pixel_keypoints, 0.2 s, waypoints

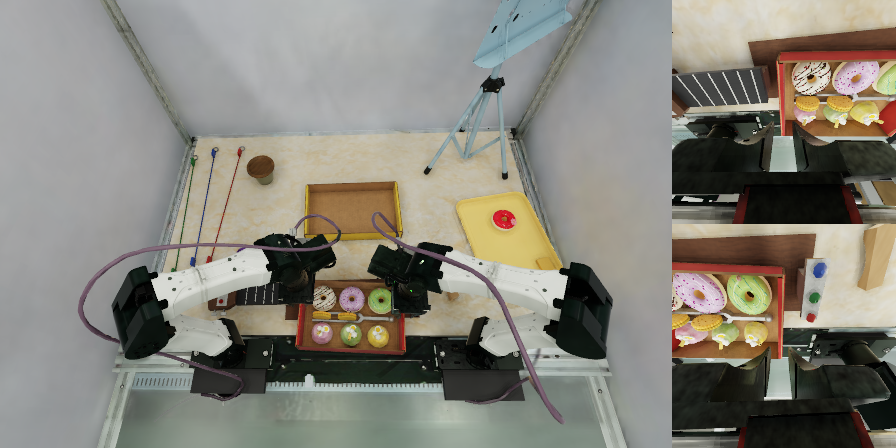R 165 212 861, 4 39 92, 100 2 -6, 26. L -89 192 878, 5 36 93, 100 3 -6, 28. Camera 960, -4 -50 -87

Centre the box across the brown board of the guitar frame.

R575617500556629501579631500 L453607501473623499450622500
